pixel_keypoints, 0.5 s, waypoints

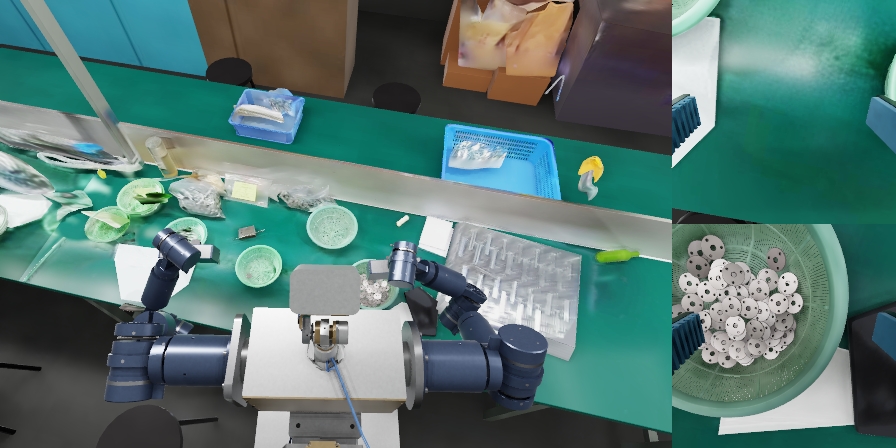R 176 186 1272, -2 40 92, 100 -5 4, 92. L -448 126 1281, 0 28 96, 100 1 0, 92. Camera 1285, 1 -53 -85

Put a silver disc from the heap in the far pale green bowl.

R541561529520584521553581521 L356544500385556500352555500
